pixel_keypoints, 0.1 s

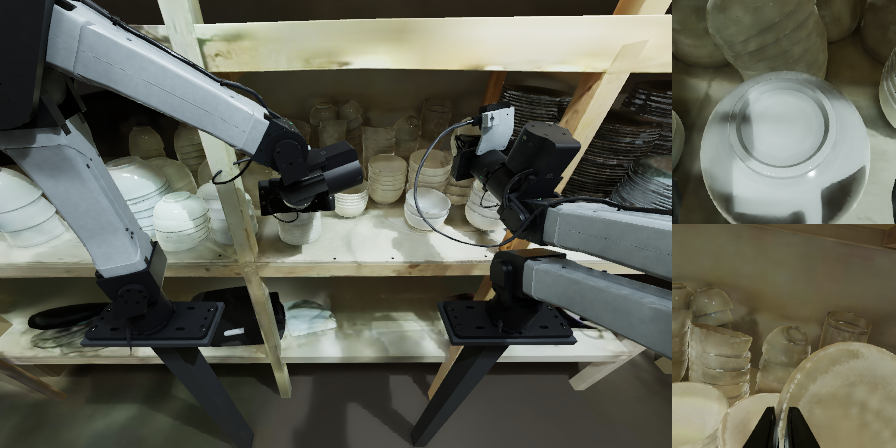R 263 -177 538, -16 -70 70, 97 -23 -1, 7. L -85 -55 562, -15 0 99, 98 -8 15, 98. Camera 427, 1 -79 -61

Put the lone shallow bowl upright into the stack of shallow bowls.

R660412479622364473631360473 L464447499489453500436459499
